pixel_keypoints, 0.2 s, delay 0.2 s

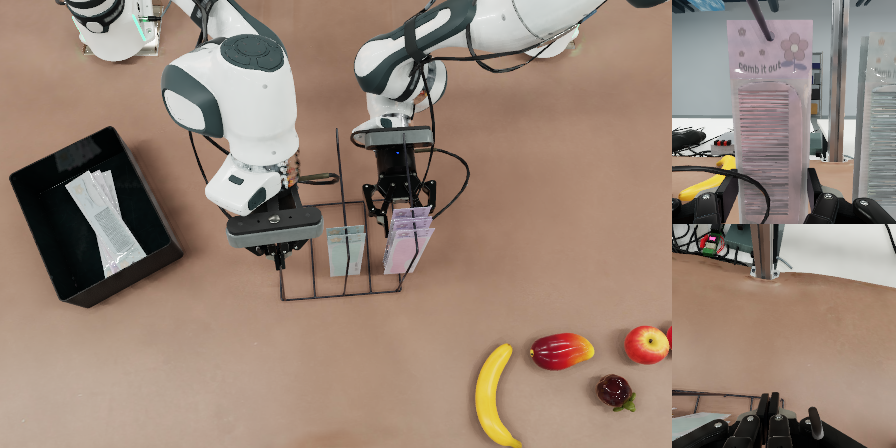R -90 58 799, 1 72 70, -98 14 -13, 6. L 126 15 931, 6 94 -34, -100 6 -1, 60. Camera 1052, -1 -34 -94

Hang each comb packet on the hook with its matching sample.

R437471503450552504438555505 L562425497549514497587510497
